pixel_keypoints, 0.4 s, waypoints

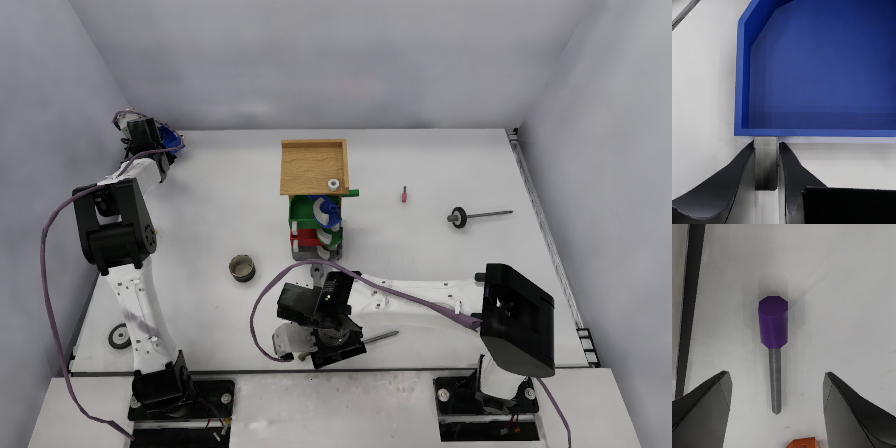R 26 237 783, -5 55 84, -30 -81 51, 45. L -485 -178 1047, -46 -32 83, 77 -60 20, 10. Camera 852, 1 -53 -85

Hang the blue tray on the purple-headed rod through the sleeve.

R518643500518697498508648502 L325405476322386473316393475
